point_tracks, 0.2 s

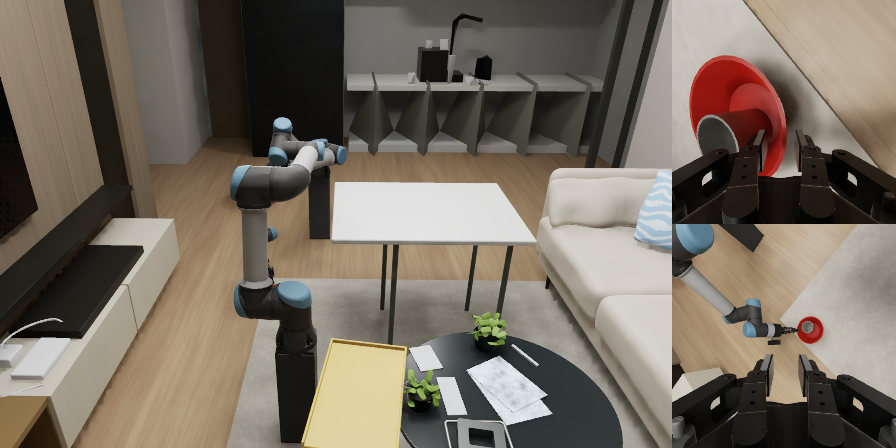R -237 -238 2302, -7 56 82, 61 68 -41, 24. L -373 329 2899, 35 93 8, -62 17 77, 26. Camera 619, 0 -89 -45
0: (283.2, 153.2, 2.203)
1: (280.8, 168.2, 2.311)
2: (286.4, 174.4, 2.293)
10: (262.7, 262.2, 2.890)
11: (268.3, 282.1, 2.917)
12: (272.5, 281.5, 2.882)

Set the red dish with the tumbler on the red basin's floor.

0: (283.2, 153.2, 2.203)
1: (280.8, 168.1, 2.311)
2: (286.4, 174.3, 2.293)
10: (260.1, 264.6, 2.880)
11: (266.4, 284.2, 2.910)
12: (271.3, 283.2, 2.878)
